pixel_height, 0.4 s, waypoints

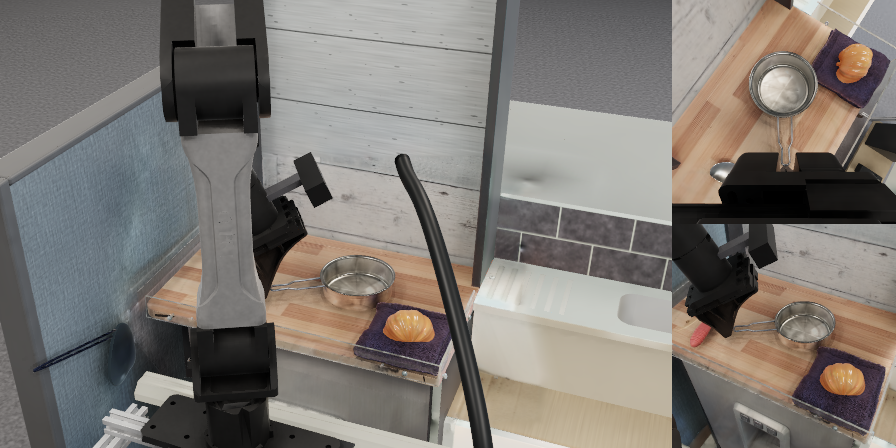R -99 626 946, 41 91 6, 20 -2 -98, 0. Camera 647, 0 49 87, 100 0 0

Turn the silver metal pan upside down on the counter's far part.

R259291022501501500500
